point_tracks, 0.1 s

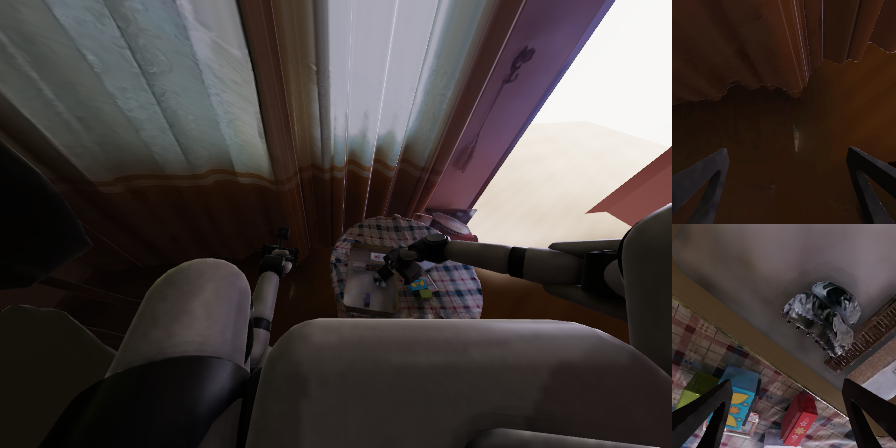R 234 191 713, -2 70 72, -54 -61 58, 82. L -223 117 784, -14 -3 99, 97 18 14, 89. Base. Camera 722, 0 -70 -72
0: (406.9, 256.2, 0.627)
1: (407.8, 285.0, 0.684)
2: (388.3, 264.4, 0.743)
10: (277.6, 257.9, 0.666)
11: (295.6, 254.0, 0.792)
12: (269.1, 249.8, 0.777)
base: (0.000, 0.000, 0.000)

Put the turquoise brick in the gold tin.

0: (410.1, 256.8, 0.626)
1: (412.3, 284.8, 0.685)
2: (389.7, 266.1, 0.738)
10: (277.6, 257.9, 0.666)
11: (295.7, 254.0, 0.792)
12: (269.0, 249.8, 0.777)
base: (0.000, 0.000, -0.001)
